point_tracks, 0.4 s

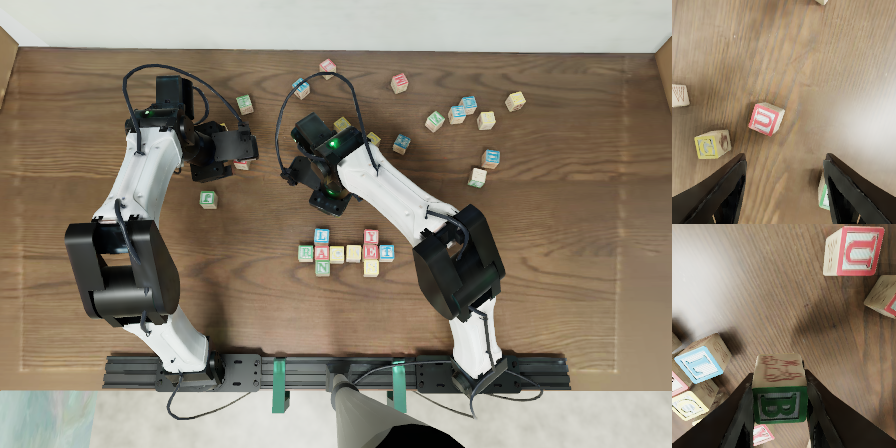R -9 -50 887, -7 24 97, 42 -87 25, 30. L -221 -130 878, 25 4 97, 19 98 -9, 52. Camera 909, 1 -30 -95
0: (336.2, 180.0, 0.771)
1: (326.7, 210.3, 0.881)
2: (336.9, 189.5, 0.894)
10: (194.4, 147.9, 0.762)
11: (230.8, 177.4, 0.875)
12: (225.1, 143.6, 0.882)

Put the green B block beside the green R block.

0: (313.0, 201.9, 0.738)
1: (306.7, 226.8, 0.850)
2: (311.8, 209.1, 0.859)
10: (188.6, 138.3, 0.758)
11: (219.7, 169.2, 0.875)
12: (211.9, 135.0, 0.880)
